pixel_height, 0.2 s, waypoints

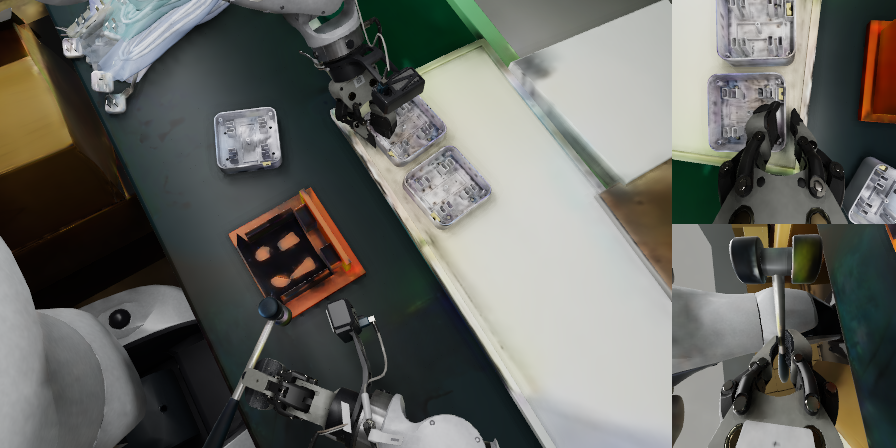R -104 637 10, -92 22 33, 20 98 -7, 10. L 66 718 383, 40 74 -54, -80 0 -60, 12. Camera 767, 0 95 31, 100 0 0

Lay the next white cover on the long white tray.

R251378130500500500490 L376129073500500500506
